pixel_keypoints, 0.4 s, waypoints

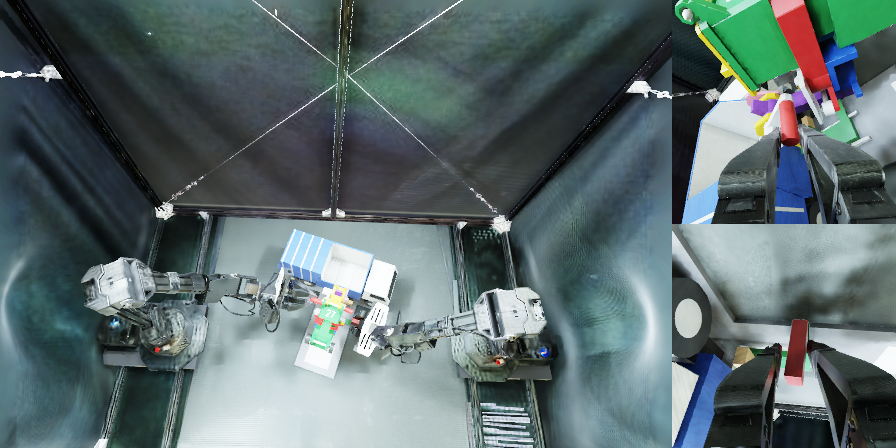R 57 299 1217, -41 5 91, -42 87 -24, 18. L -67 210 1122, 94 25 24, -33 89 33, 13. Camera 1257, 3 -44 -90

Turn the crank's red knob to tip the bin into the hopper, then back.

R538656500521639499517652501 L438581499480594495481586498
